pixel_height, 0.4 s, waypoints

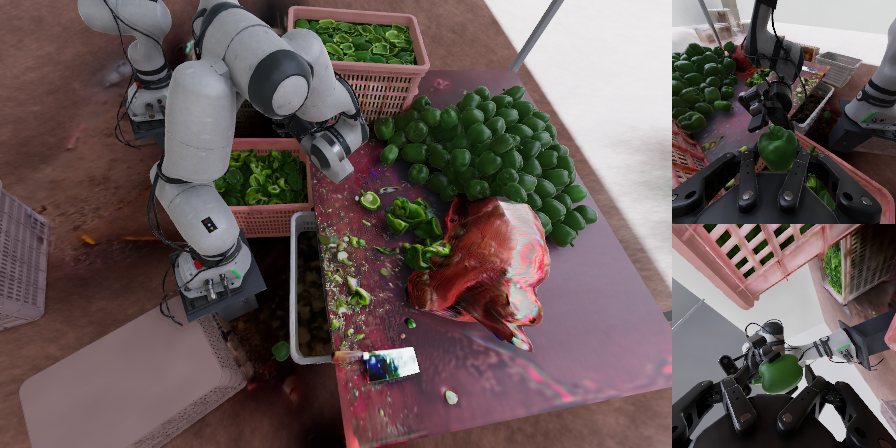R -138 691 828, -68 -20 71, -47 86 -20, 89. L -137 698 820, 51 64 -57, -74 -1 -67, 56. Camera 1302, 8 88 47, 100 -9 0

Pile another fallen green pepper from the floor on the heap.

R273097612497503498499 L275102604500500500461
